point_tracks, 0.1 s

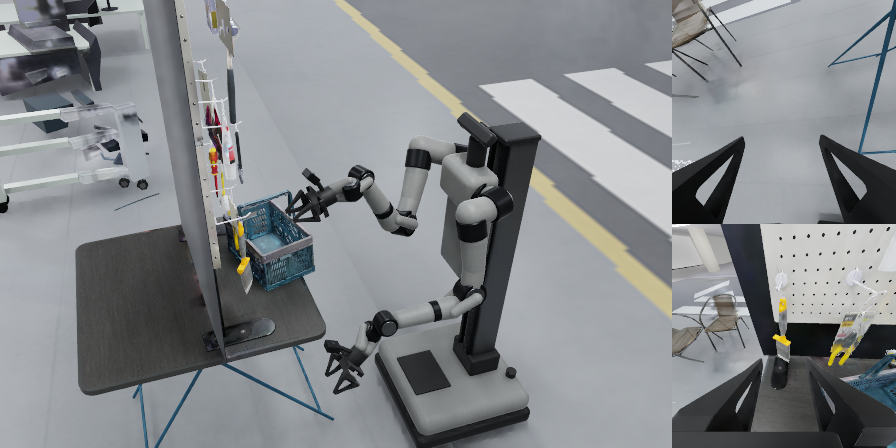R -126 -28 1726, -86 46 -21, -44 -46 77, 55. L -10 482 1805, -67 74 8, -28 -34 90, 90. Base. Camera 1311, 0 -83 -56
0: (328.4, 195.9, 1.752)
1: (297.9, 220.4, 1.698)
2: (288.1, 208.9, 1.755)
10: (358.9, 353.4, 1.796)
11: (327.8, 371.7, 1.855)
12: (337.7, 392.6, 1.756)
base: (0.000, 0.000, 0.000)

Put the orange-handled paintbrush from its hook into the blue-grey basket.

0: (328.3, 195.8, 1.752)
1: (297.9, 220.3, 1.698)
2: (288.1, 208.9, 1.755)
10: (358.9, 353.4, 1.796)
11: (327.8, 371.8, 1.854)
12: (337.7, 392.6, 1.756)
base: (0.006, 0.003, 0.000)
